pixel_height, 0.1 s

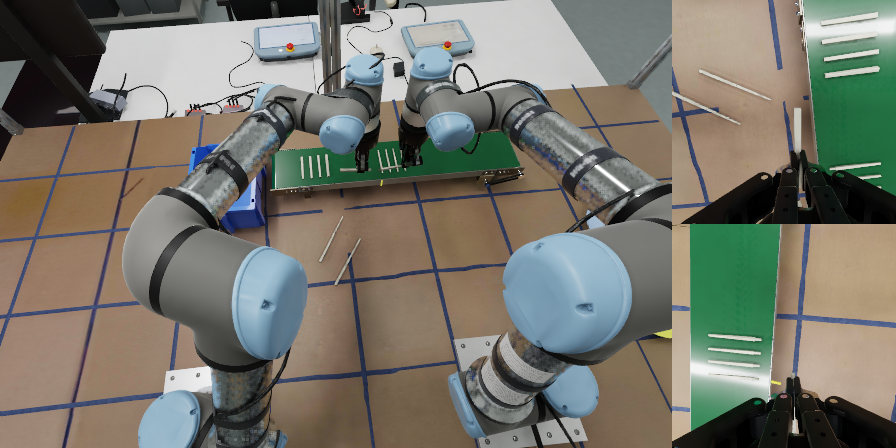R 178 754 581, 0 100 0, 20 0 -98, 3. L 52 753 566, -1 100 0, 0 0 100, 6. Camera 946, -2 89 46, 100 2 0

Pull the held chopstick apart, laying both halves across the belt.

R406161180500478500497 L356167180500522500494
